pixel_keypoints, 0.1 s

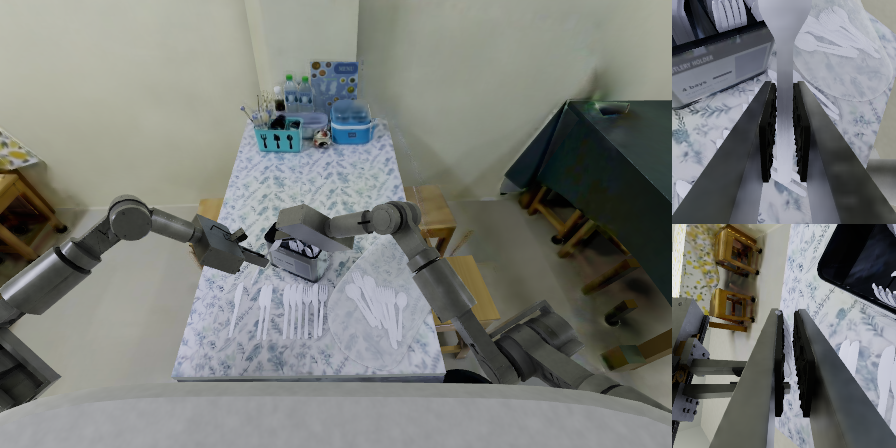R -138 31 809, -73 13 67, 66 38 65, 5. L -188 92 811, 66 38 65, 50 42 -75, 9. Base. Head 0 49. Camera 868, 0 -66 -76

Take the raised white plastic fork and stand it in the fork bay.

R478510500443517503449520497 L384531500429561493424548507 B500500500 E500499
